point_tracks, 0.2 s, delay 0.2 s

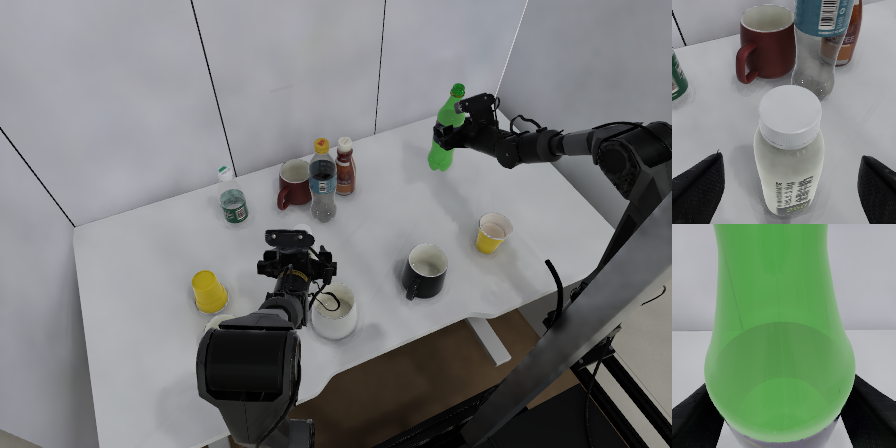R 265 -226 1096, -40 -38 84, 90 -35 27, 62. L -69 54 934, 3 -37 93, 100 2 -3, 75. Camera 921, 0 -59 -81
0: (484.6, 138.3, 0.996)
1: (435.4, 131.9, 1.085)
2: (464.9, 121.4, 1.107)
10: (293.9, 280.7, 0.822)
11: (325.1, 252.1, 0.932)
12: (277.0, 251.0, 0.935)

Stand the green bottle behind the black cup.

0: (474.0, 160.4, 0.971)
1: (422.0, 156.1, 1.055)
2: (447.0, 142.7, 1.080)
10: (281.0, 293.2, 0.757)
11: (314.1, 266.6, 0.873)
12: (262.0, 267.4, 0.873)
